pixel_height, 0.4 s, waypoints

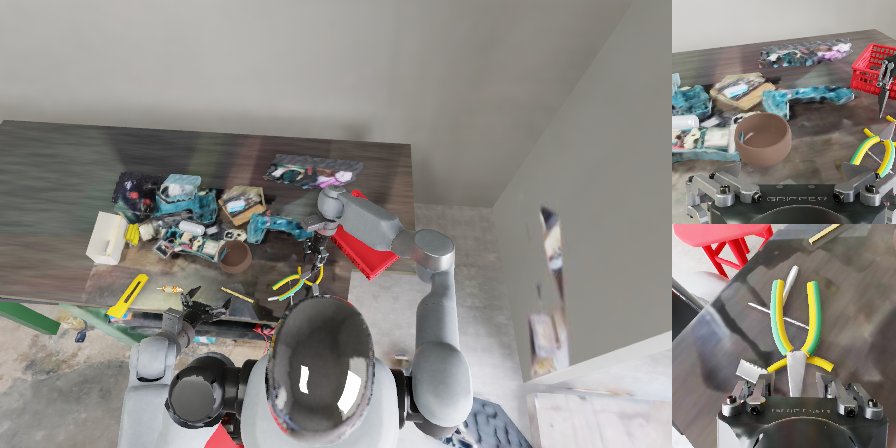R -62 1241 552, -28 90 -33, -55 13 83, 43. L -331 1127 422, 24 56 79, 95 2 -30, 102. Camera 1297, 2 86 51, 100 -3 0

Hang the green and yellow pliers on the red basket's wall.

R307274023500500499499
